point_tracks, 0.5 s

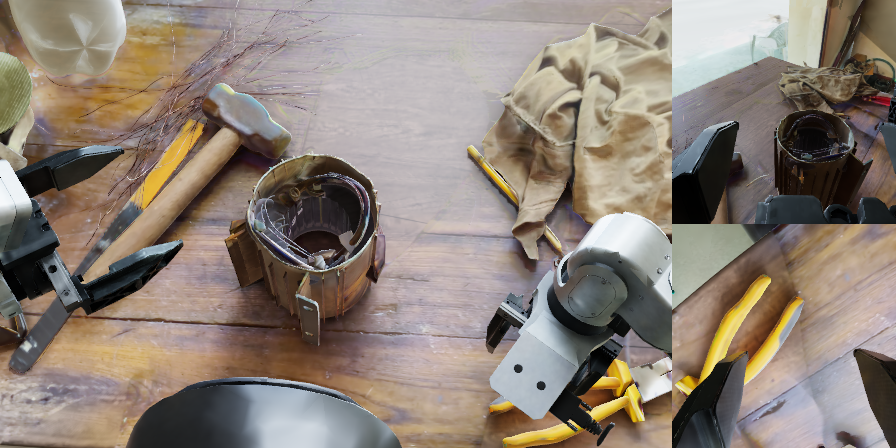R 166 125 678, -15 57 81, -78 -57 26, 62. L -139 -16 547, 83 -43 36, 55 77 -34, 81. Camera 754, 0 -39 -92
0: (583.0, 300.0, 0.581)
1: (568.3, 397.4, 0.668)
2: (487.9, 339.3, 0.689)
10: (-34.0, 278.5, 0.504)
11: (171.8, 257.3, 0.530)
12: (105.2, 147.6, 0.564)

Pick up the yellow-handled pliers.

0: (625.6, 321.7, 0.575)
1: (593.6, 419.7, 0.661)
2: (522.5, 349.9, 0.685)
10: (-34.4, 278.5, 0.503)
11: (171.5, 257.5, 0.530)
12: (105.0, 147.7, 0.564)
